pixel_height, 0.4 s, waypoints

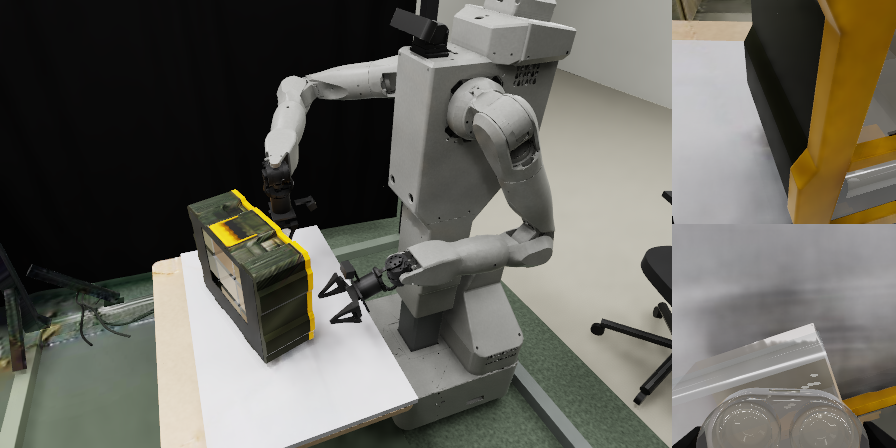R -156 801 1123, 6 100 3, 28 1 -96, 62. L -20 833 835, -89 35 -30, -34 -3 94, 89. Camera 969, 0 56 83, 100 0 0

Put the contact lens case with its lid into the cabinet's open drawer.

R270232165493460511496 L328307135500500500499
